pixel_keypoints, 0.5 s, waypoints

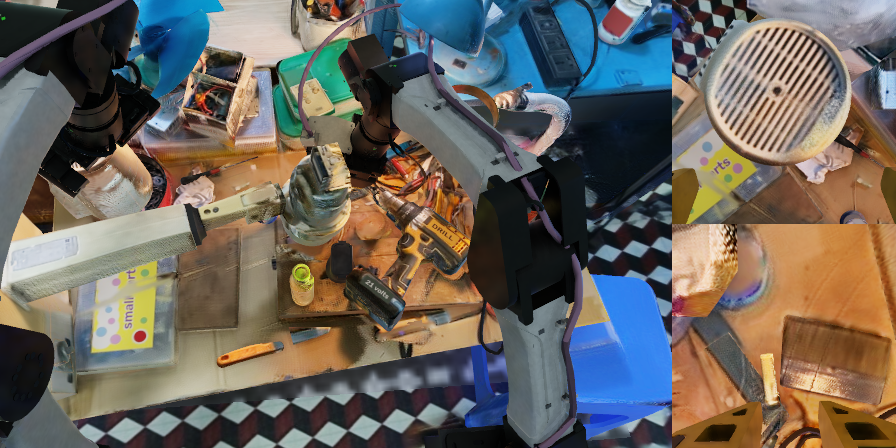R 25 -92 785, -26 33 91, 11 -92 37, 28. L -296 -97 600, -35 17 92, 53 -78 35, 94. Camera 734, 4 -40 -92

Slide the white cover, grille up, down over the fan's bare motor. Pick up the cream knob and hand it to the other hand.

R540367504514443500515410501 L255332495295342496230438491
